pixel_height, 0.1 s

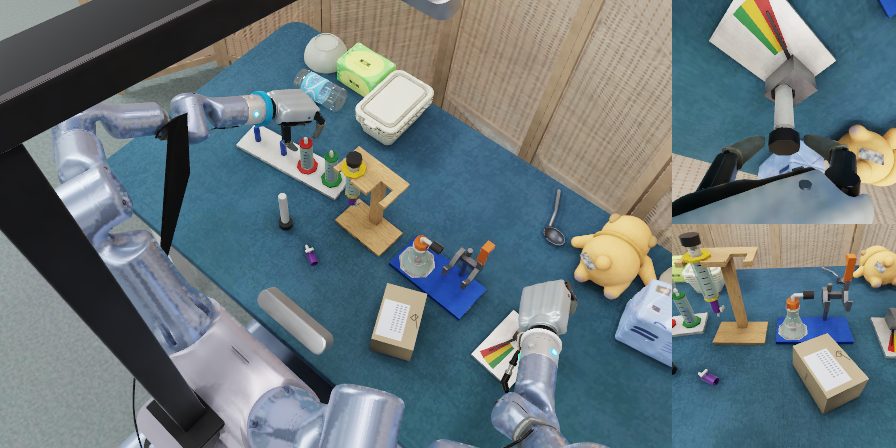R 388 1079 428, 47 88 -1, 3 -1 100, 39, tips 3 69 132, 5 131 140, -7 87 84, -25 86 81, -44 91 80. L -67 1098 860, 16 97 -21, 78 1 62, 44, tips -1 61 137, 1 127 145, 11 83 87, 29 84 82, 48 90 80. Camera 1196, 0 86 51, 100 0 0

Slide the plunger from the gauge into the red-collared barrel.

R547323117500500500507t500501500i500500500r500500500l500500500 L305142095500500500508t500500500i500500500r500500500l500500500
